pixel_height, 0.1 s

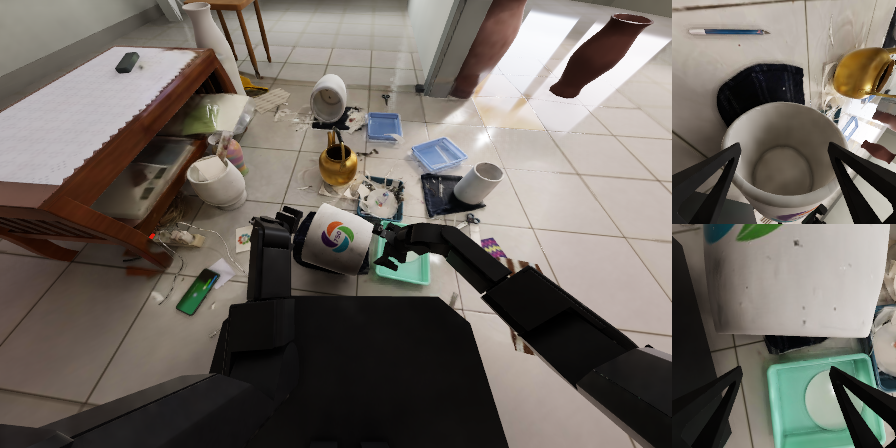R 153 598 249, -47 87 16, 32 0 95, 99. L -137 566 304, 26 84 48, 30 -54 78, 99. Base. Camera 772, 0 86 50, 100 0 0

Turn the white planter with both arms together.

R376249174500500500501 L298229209502503502501 B500500500
